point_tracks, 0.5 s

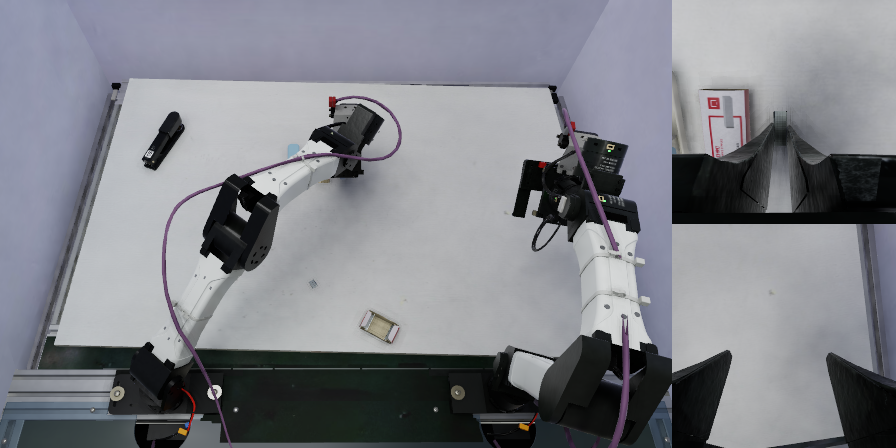R 388 -32 909, 12 -23 97, 98 17 -8, 94. L 15 -129 1143, -2 -18 98, 100 0 2, 12. Camera 948, 1 -49 -87
0: (567.4, 221.2, 0.793)
1: (514.2, 201.8, 0.914)
2: (577.0, 211.9, 0.905)
10: (344.6, 172.1, 1.024)
11: (349.3, 168.5, 1.143)
12: (335.7, 168.4, 1.142)

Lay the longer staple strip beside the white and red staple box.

0: (544.1, 222.3, 0.805)
1: (491.6, 206.3, 0.922)
2: (547.1, 208.9, 0.921)
10: (343.6, 174.6, 1.027)
11: (351.6, 171.2, 1.146)
12: (331.4, 171.1, 1.145)
